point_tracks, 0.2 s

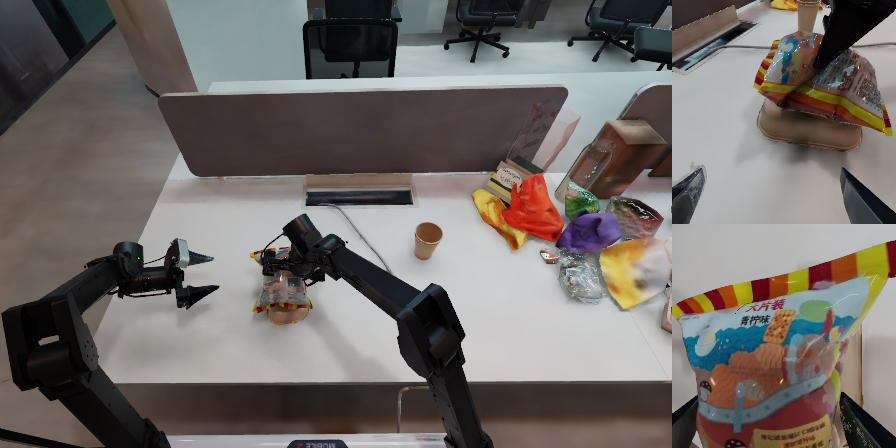R -127 121 862, -49 31 82, 87 17 45, 87. L -313 124 849, 87 -4 50, 38 69 -61, 87. Camera 853, -3 -64 -77
0: (305.6, 261.7, 0.764)
1: (265.7, 269.4, 0.838)
2: (305.4, 274.1, 0.886)
10: (156.5, 279.1, 0.790)
11: (214.2, 290.7, 0.816)
12: (207.5, 257.4, 0.882)

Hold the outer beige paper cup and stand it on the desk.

0: (308.3, 260.4, 0.752)
1: (267.4, 268.2, 0.826)
2: (307.8, 273.0, 0.875)
10: (156.5, 279.1, 0.790)
11: (214.2, 290.8, 0.816)
12: (207.5, 257.3, 0.883)
